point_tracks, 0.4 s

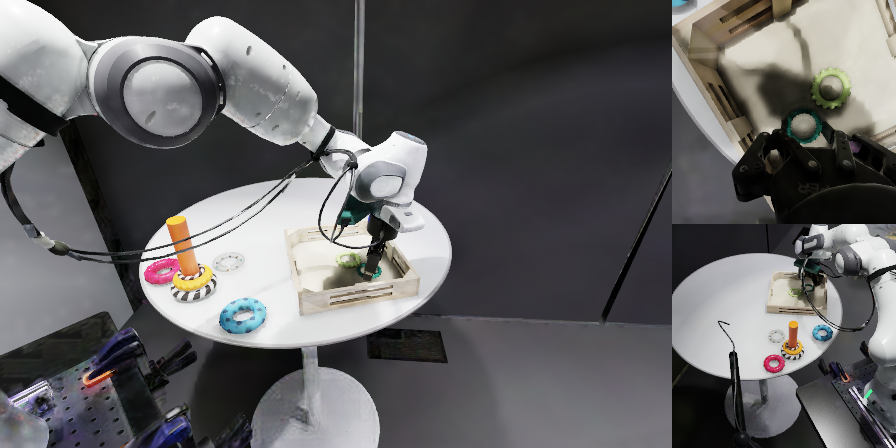R 84 115 841, -19 83 52, 25 -47 85, 64. Camera 530, -1 -87 -49
0: (382.0, 230.5, 0.778)
1: (366.6, 280.0, 0.805)
2: (372.2, 260.3, 0.876)

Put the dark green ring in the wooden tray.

0: (382.2, 230.9, 0.778)
1: (368.0, 276.1, 0.819)
2: (371.3, 264.5, 0.861)
